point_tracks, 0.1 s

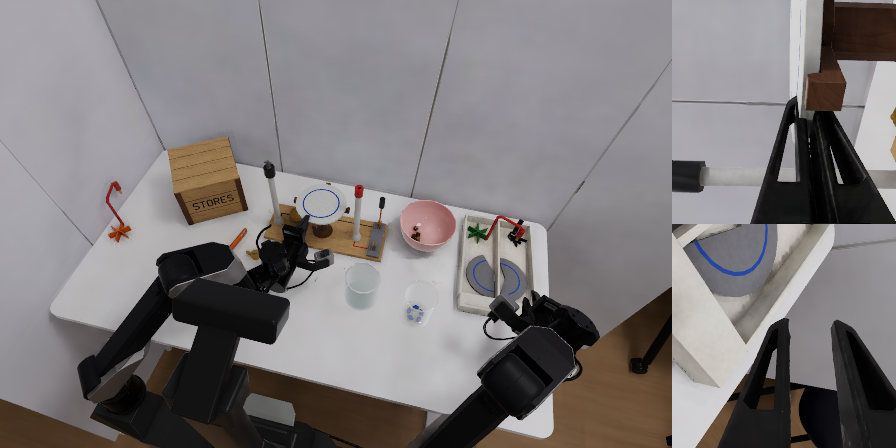R 434 166 939, 22 -46 86, 43 -74 -51, 19. L -74 -12 1047, 34 -76 55, 1 59 81, 6. Camera 965, 0 -59 -81
0: (541.3, 335.3, 0.836)
1: (524.9, 304.1, 0.949)
2: (536.8, 292.6, 0.929)
10: (287.0, 258.2, 0.981)
11: (306.7, 222.2, 1.058)
12: (306.0, 216.0, 1.037)

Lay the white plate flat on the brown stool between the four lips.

0: (541.3, 335.3, 0.834)
1: (524.2, 304.7, 0.948)
2: (537.5, 291.6, 0.926)
10: (287.0, 258.3, 0.981)
11: (306.6, 221.6, 1.055)
12: (306.0, 216.8, 1.039)
